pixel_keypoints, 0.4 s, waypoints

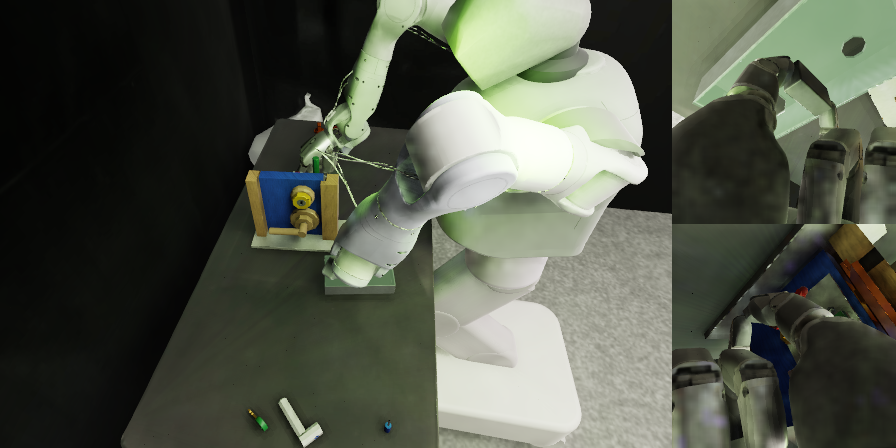R -72 -107 1144, -9 90 43, 99 14 -9, 7, tips -45 -83 193, -44 -96 193, -29 -73 101, -9 -76 96, 11 -84 87. L 49 103 945, -18 63 76, -6 -78 63, 38, tips -47 73 197, -47 122 197, -23 80 98, -2 81 92, 15 86 84. Camera 826, 0 -70 -72

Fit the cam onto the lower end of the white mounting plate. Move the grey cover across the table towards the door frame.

R478386500472445500479447500t500500500 L535516510523553498523563524m500500500
